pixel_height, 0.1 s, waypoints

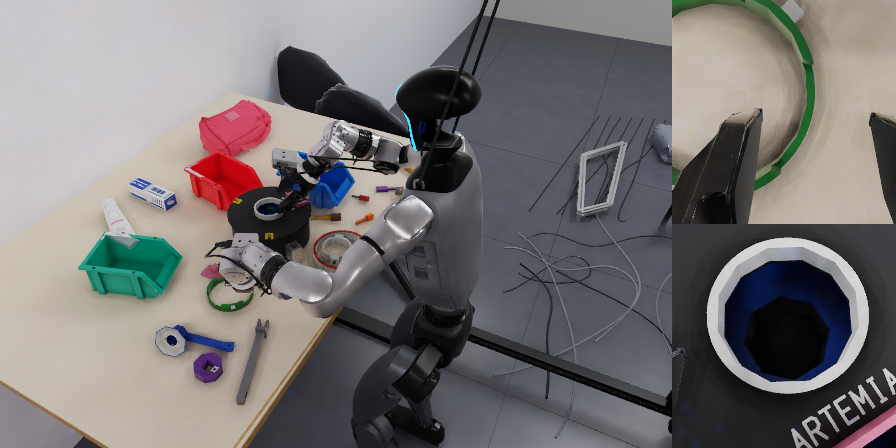R -126 772 1026, -68 73 -7, -7 3 100, 82. L -177 837 809, 1 86 50, 100 0 -2, 42. Camera 881, 0 64 77, 100 0 0

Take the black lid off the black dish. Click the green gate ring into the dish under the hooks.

R278196120503499504500 L250285046500499500499
